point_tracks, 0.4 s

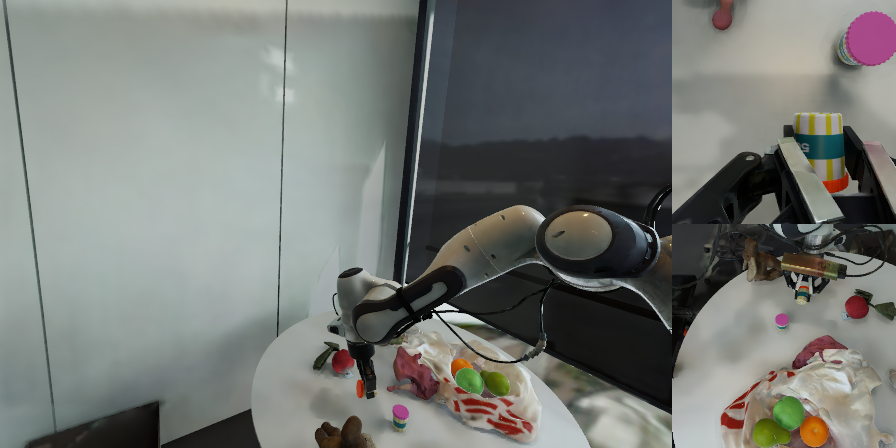R 90 462 751, 16 97 16, 17 13 -98, 38. Camera 639, 7 -99 -14
0: (361.8, 350.1, 0.731)
1: (365.3, 381.1, 0.779)
2: (371.1, 396.3, 0.722)

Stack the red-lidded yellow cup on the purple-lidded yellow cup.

0: (363.9, 366.0, 0.726)
1: (367.6, 400.0, 0.760)
2: (370.5, 405.6, 0.741)
